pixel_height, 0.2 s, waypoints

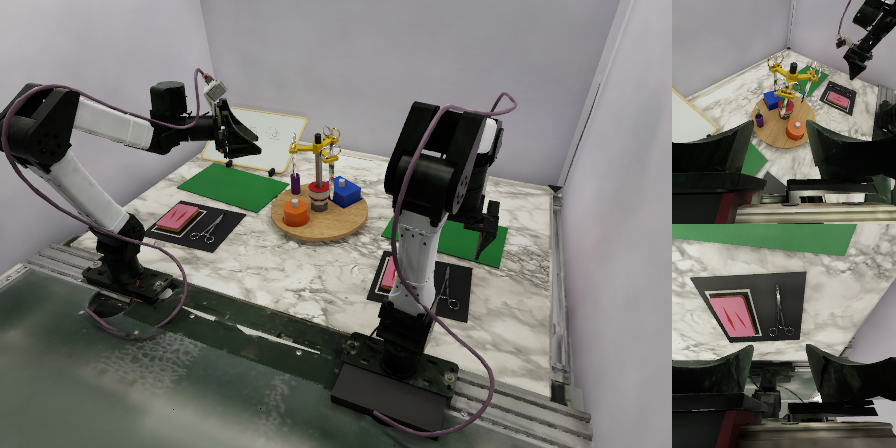R 244 557 680, 5 99 12, 94 0 -35, 87. L -195 448 941, 97 7 24, 25 -9 -96, 87. Camera 673, 0 59 80, 100 0 0

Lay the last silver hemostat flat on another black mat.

R455246115500500499501 L254141224500500500501
